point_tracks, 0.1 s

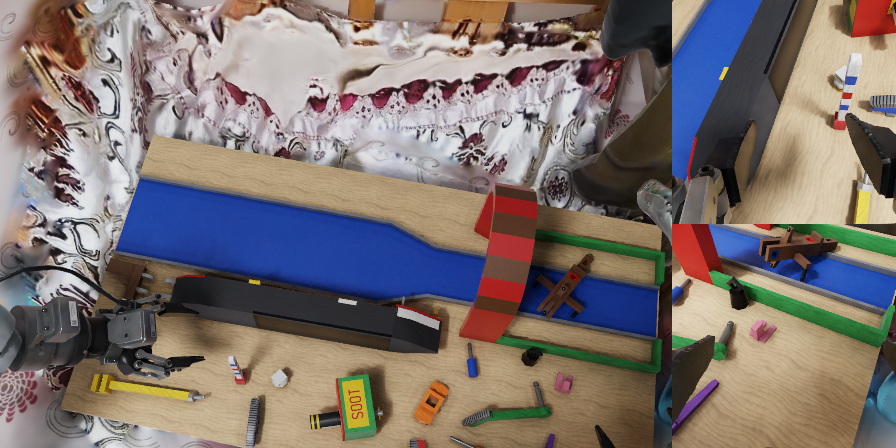R 390 255 1042, -21 -50 84, 97 -22 11, 100. L -189 152 1067, 69 10 71, 19 93 -31, 58. Camera 1290, 0 -40 -92
0: (684.6, 488.9, 0.941)
1: (589.2, 429.1, 1.035)
2: (673.9, 406.4, 1.049)
10: (116.7, 337.0, 0.981)
11: (199.8, 365.1, 1.055)
12: (192.1, 308.5, 1.079)

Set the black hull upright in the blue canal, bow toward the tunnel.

10: (127.1, 321.1, 0.983)
11: (207.3, 353.9, 1.057)
12: (202.8, 298.1, 1.081)
